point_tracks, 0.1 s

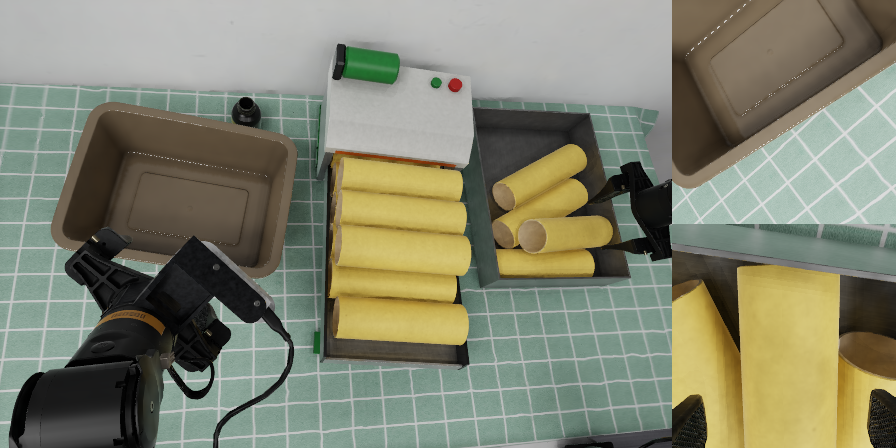R 427 0 753, -30 27 91, 19 96 -22, 70. L -175 58 483, -17 -23 96, 67 69 28, 99. Camera 733, 17 -32 -93
0: (679.5, 199.7, 0.644)
1: (597.7, 196.8, 0.763)
2: (615.4, 251.3, 0.743)
10: (136.7, 334.8, 0.368)
11: (207.6, 318.4, 0.500)
12: (116.6, 241.3, 0.466)

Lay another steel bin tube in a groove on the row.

0: (666.5, 202.8, 0.674)
1: (589.4, 203.6, 0.794)
2: (608.8, 255.7, 0.770)
10: (136.7, 334.9, 0.368)
11: (207.6, 318.8, 0.500)
12: (116.5, 241.3, 0.466)
